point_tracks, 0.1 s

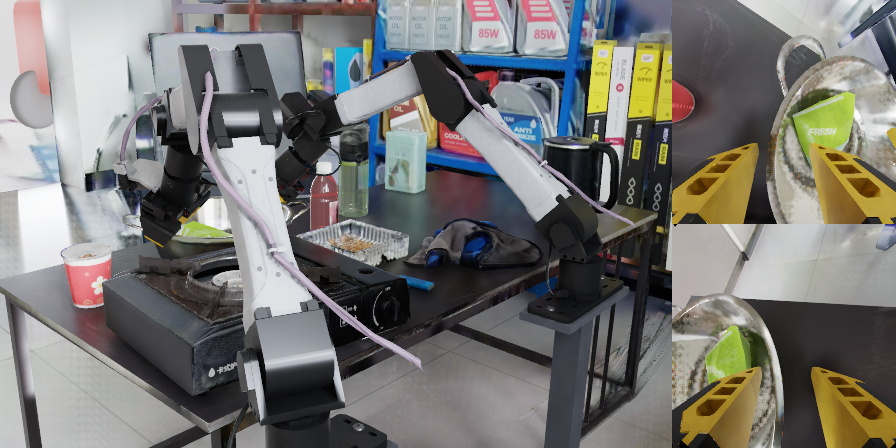R -161 -39 1407, -70 66 28, 43 8 90, 50. L -268 6 1185, -29 65 70, 40 -58 71, 51. Camera 436, 0 -96 -29
0: (295.2, 161.4, 1.374)
1: (242.8, 201.9, 1.376)
2: (262.3, 205.6, 1.439)
10: (181.6, 175.8, 1.102)
11: (182.9, 215.1, 1.210)
12: (158.4, 240.4, 1.160)

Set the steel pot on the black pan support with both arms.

0: (291.8, 161.7, 1.371)
1: (239.0, 201.8, 1.374)
2: (258.6, 205.4, 1.437)
10: (180.7, 188.5, 1.109)
11: (182.2, 229.3, 1.215)
12: (157.6, 253.5, 1.164)
